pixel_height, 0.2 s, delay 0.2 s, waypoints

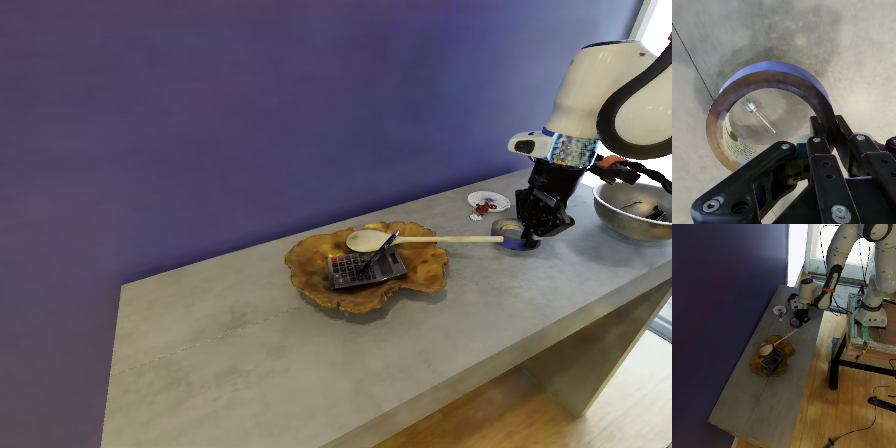R 369 395 526, -7 100 -3, 14 -2 -99, 13. Camera 442, -2 54 84, 100 4 0

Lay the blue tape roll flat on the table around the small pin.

R520245029502498501487
